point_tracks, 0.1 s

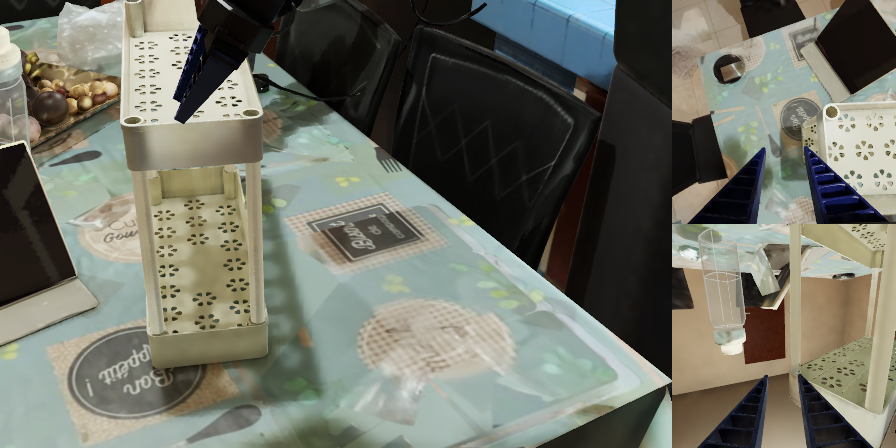R -218 -254 1170, -60 57 -56, 80 35 -49, 32. L -130 -104 714, -56 75 36, -18 -53 83, 39. Camera 655, 3 -83 -55
0: (236.3, 3.0, 1.238)
1: (165.3, 35.2, 1.183)
2: (191.7, 44.4, 1.158)
10: (256.9, -20.1, 0.672)
11: (180.4, 86.8, 0.739)
12: (182.6, 115.8, 0.690)

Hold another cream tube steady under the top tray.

0: (236.3, 2.8, 1.238)
1: (165.2, 35.0, 1.183)
2: (191.8, 44.3, 1.157)
10: (258.2, -19.9, 0.665)
11: (180.5, 87.7, 0.732)
12: (183.6, 117.7, 0.683)
